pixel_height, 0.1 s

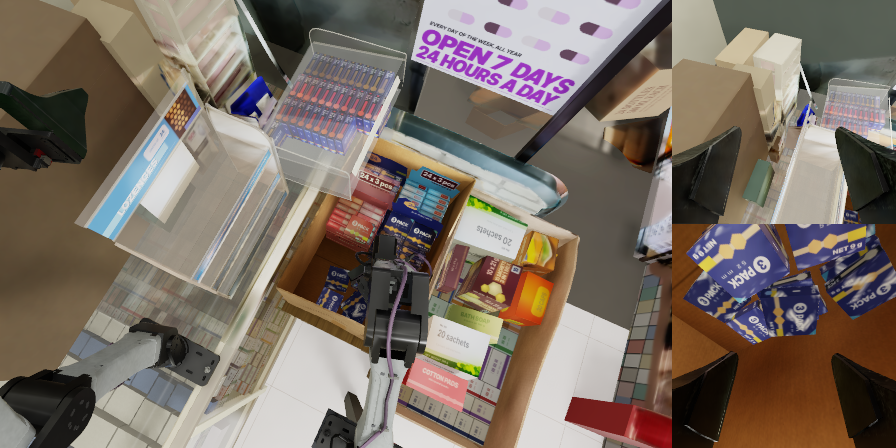R 79 1086 137, 0 100 -1, 51 -1 -86, 87. L -322 350 258, 10 7 99, 99 0 -10, 87. Camera 1228, 0 95 30, 100 0 0

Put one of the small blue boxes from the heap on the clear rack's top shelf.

R364298138497502502500 L033092878
